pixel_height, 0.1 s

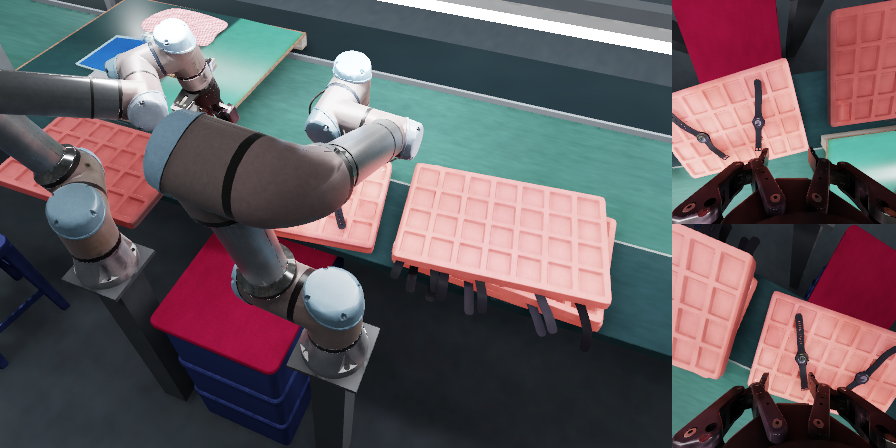R 40 848 936, 2 98 21, -100 3 -7, 64. L -297 820 1039, 13 95 28, -87 -2 49, 65. Camera 1028, 0 76 65, 100 0 0

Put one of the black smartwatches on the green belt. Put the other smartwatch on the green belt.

R334170111477487501501 L251151130475505512499
